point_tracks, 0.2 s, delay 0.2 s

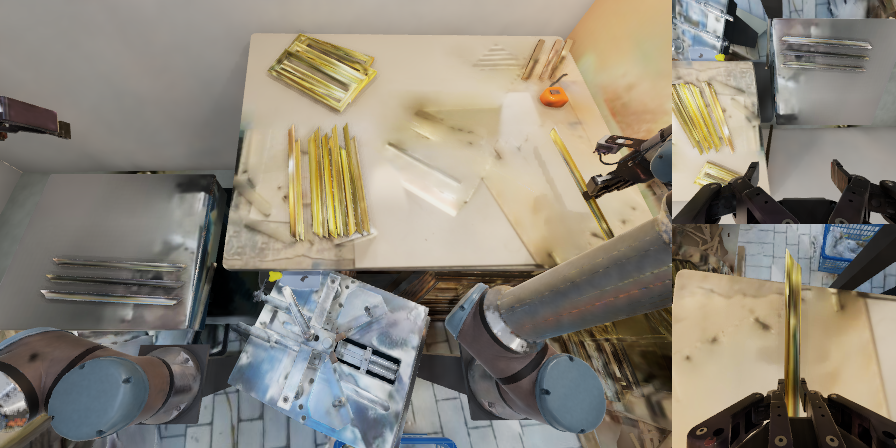R 695 -81 772, -1 40 92, -99 11 -6, 21. L -445 -137 423, -2 -6 100, -100 1 -2, 88. Camera 764, 1 -40 -92
0: (635.5, 168.7, 0.662)
1: (599.5, 193.4, 0.773)
2: (585.2, 195.0, 0.770)
10: (-79.0, 102.6, 0.304)
11: (0.2, 131.8, 0.423)
12: (73.7, 131.7, 0.424)

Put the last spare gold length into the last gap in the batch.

0: (636.6, 166.4, 0.649)
1: (596.2, 192.3, 0.760)
2: (589.1, 193.1, 0.759)
